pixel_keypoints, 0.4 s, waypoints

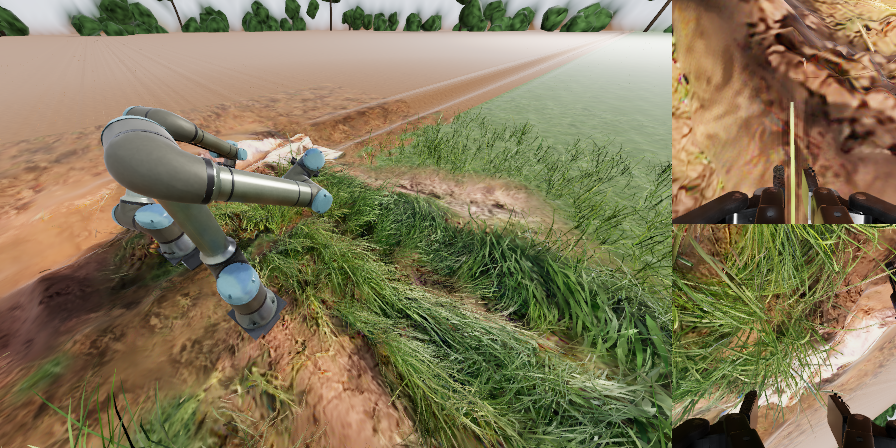R -165 -273 981, -29 -15 94, -85 -41 -33, 55. L -810 -285 1463, -37 80 47, -53 -60 60, 16. Camera 969, 0 -70 -71

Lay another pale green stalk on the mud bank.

R471414500475425502459412497 L393417493390437501392444487
